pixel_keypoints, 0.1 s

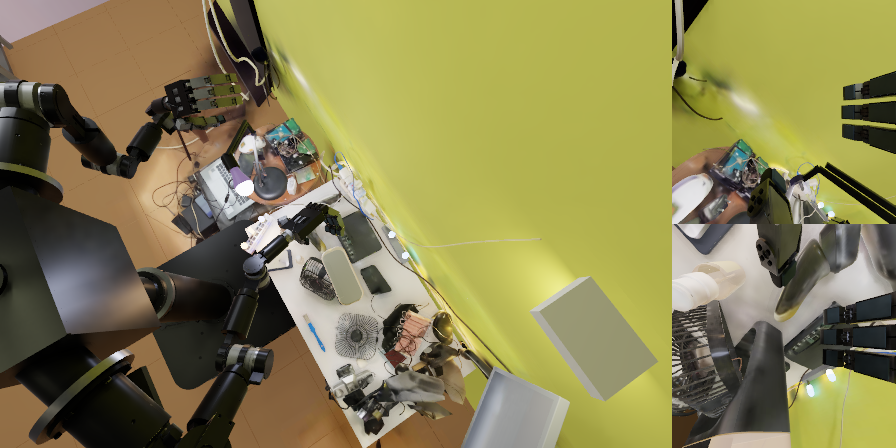R -74 51 1239, 30 74 60, -94 34 4, 72, tips -113 -54 138, -129 -137 136, -103 -155 138, -80 -175 130. L -381 -396 1122, 65 -25 72, 54 -51 -67, 114, tips -112 42 144, -161 174 130, -136 196 129, -109 216 121. Camera 1278, 0 -26 -97

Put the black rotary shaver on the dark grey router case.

R468484501490515500469526501t500500500i500500500m499499500r500500500 L356328498t500500500i500500500m501499500
